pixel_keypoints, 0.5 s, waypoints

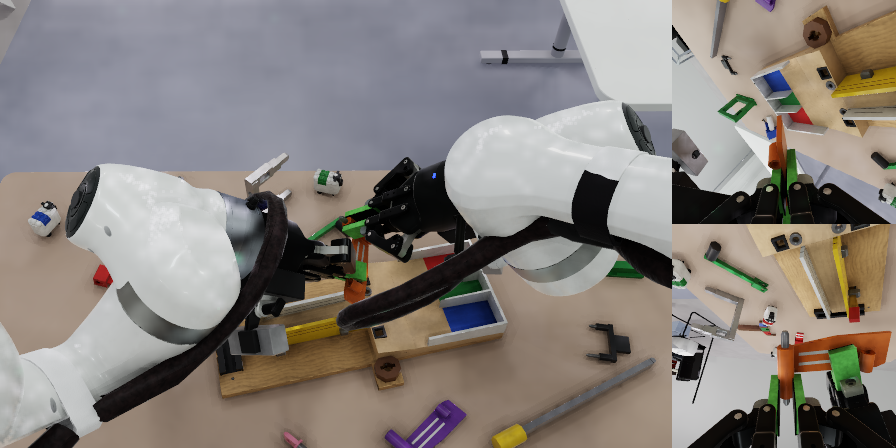R 26 -1 804, -71 23 67, -18 86 -48, 14. L 22 59 803, 70 23 67, -71 20 67, 6. Camera 836, 0 -62 -79

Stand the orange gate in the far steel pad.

R598461500524474504518525496 L446542500512572498525568503
